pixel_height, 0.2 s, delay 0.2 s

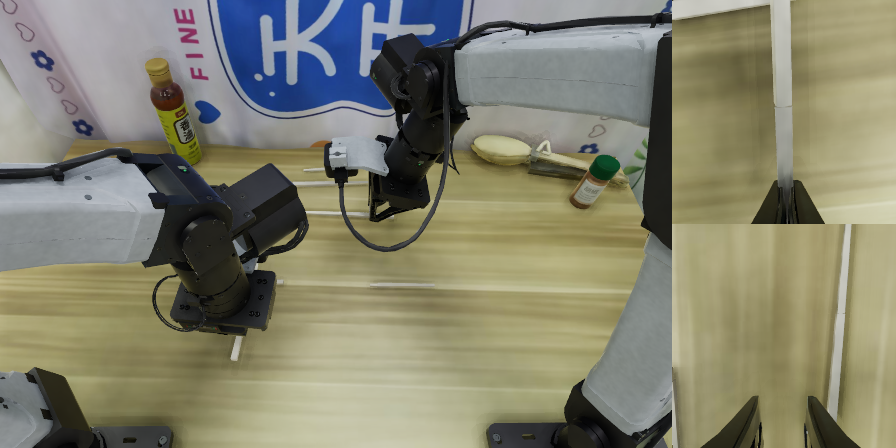R 66 482 393, -31 95 1, -1 -2 100, 24. L -109 507 224, 3 100 4, 99 -3 -11, 5. Camera 555, 2 80 60, 100 -2 0

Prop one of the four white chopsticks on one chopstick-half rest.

R369195048504510469501 L238341013499485504495
